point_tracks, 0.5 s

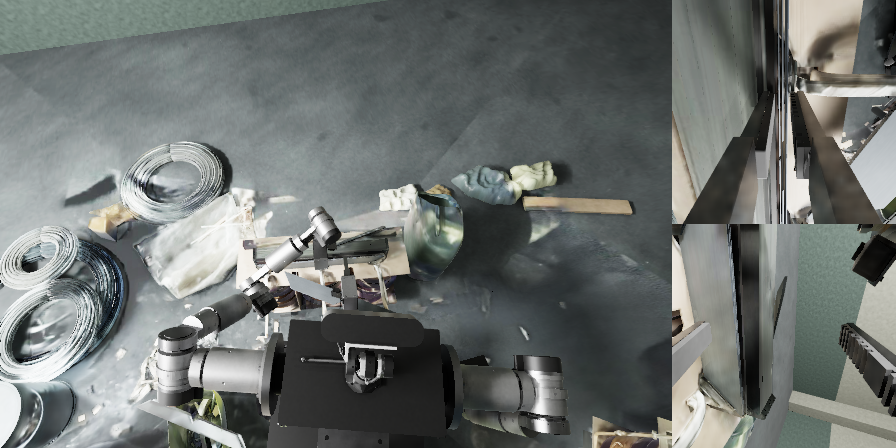R 33 149 1213, -7 -67 74, -5 -74 -68, 75. L -53 121 1281, -1 48 88, 9 88 -48, 10. Camera 1255, 1 -48 -88
0: (349.4, 298.5, 1.124)
1: (346.3, 277.9, 1.245)
2: (345.4, 259.3, 1.181)
10: (319.7, 243.7, 1.176)
11: (321.2, 262.3, 1.274)
12: (320.6, 254.5, 1.288)

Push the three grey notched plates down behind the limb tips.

0: (349.4, 298.5, 1.124)
1: (346.3, 278.0, 1.245)
2: (345.4, 259.1, 1.180)
10: (319.5, 241.9, 1.158)
11: (320.9, 261.0, 1.256)
12: (320.3, 253.0, 1.271)
